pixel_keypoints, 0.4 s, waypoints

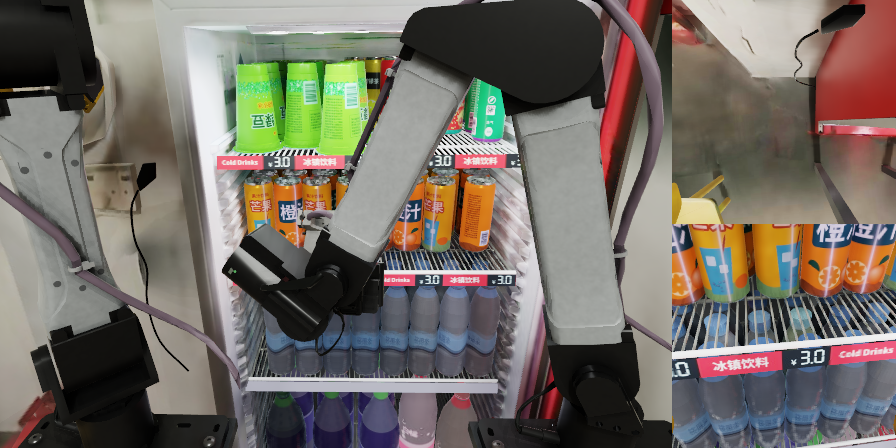R -2 71 636, 18 -13 98, 98 3 -17, 93. L -383 -161 573, -1 63 78, 100 1 1, 94. Camera 371, -1 -93 -38

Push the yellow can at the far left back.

R481606495460567496537574496 L161184500257320500172319500
